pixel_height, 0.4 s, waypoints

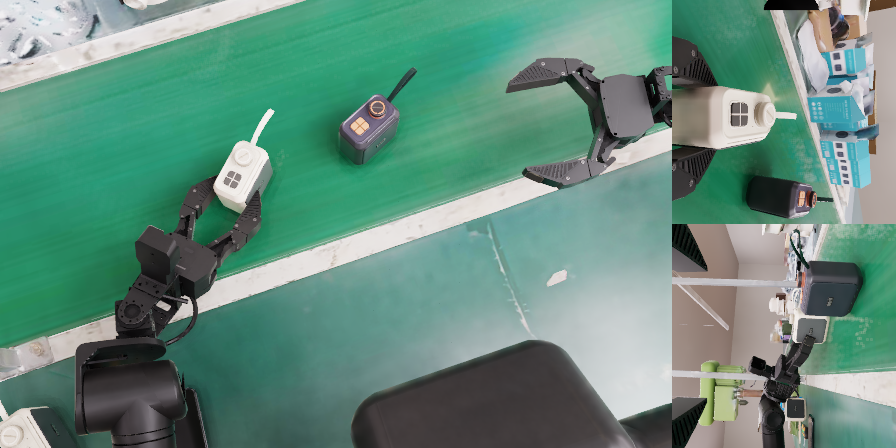R 213 776 308, -99 9 -13, 14 4 -99, 108. L -147 929 273, 40 37 84, 90 1 -44, 54. Camera 973, 0 97 23, 100 0 0

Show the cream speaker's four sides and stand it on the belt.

R503131197 L237192045500500500544
